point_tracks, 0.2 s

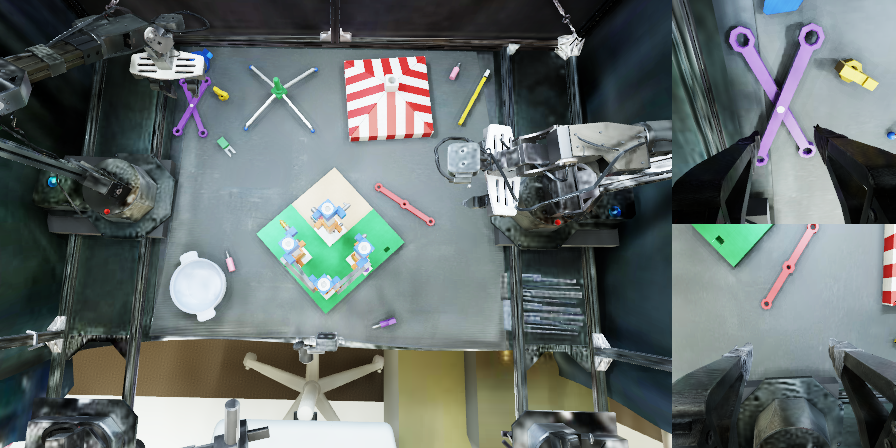R 245 -72 748, -32 15 93, 2 -99 17, 57. L -355 -306 935, 1 18 98, 100 3 -2, 43. Camera 935, 0 -18 -98
0: (513.5, 167.4, 0.636)
1: (467.0, 205.5, 0.742)
2: (465.7, 166.1, 0.755)
10: (162.3, 64.5, 0.817)
11: (198.1, 94.1, 0.935)
12: (171.7, 93.5, 0.936)

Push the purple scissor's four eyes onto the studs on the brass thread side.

0: (513.5, 167.5, 0.637)
1: (467.1, 205.8, 0.742)
2: (465.8, 166.0, 0.755)
10: (162.4, 65.1, 0.819)
11: (198.4, 94.5, 0.937)
12: (171.5, 94.1, 0.938)
